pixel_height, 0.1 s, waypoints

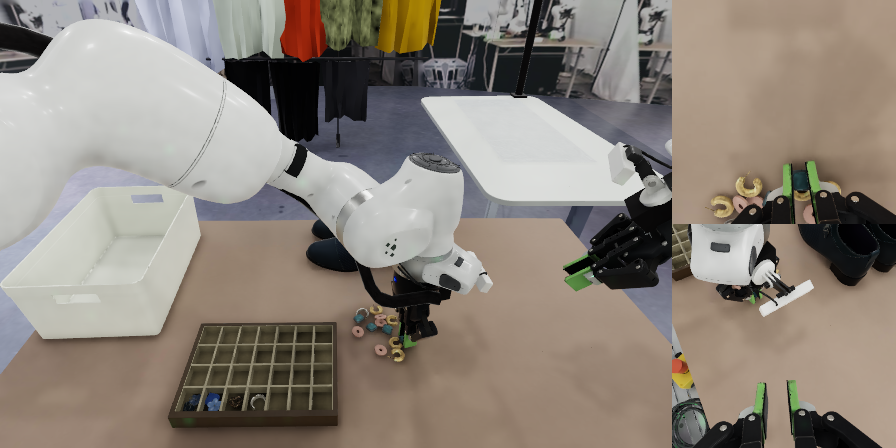R 343 370 405, -53 82 22, 38 0 92, 22. L 128 559 451, 0 100 -1, 25 -1 -97, 17. Camera 577, 0 57 82, 100 0 0

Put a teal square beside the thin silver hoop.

R578275207500500500499 L410325047500499500483
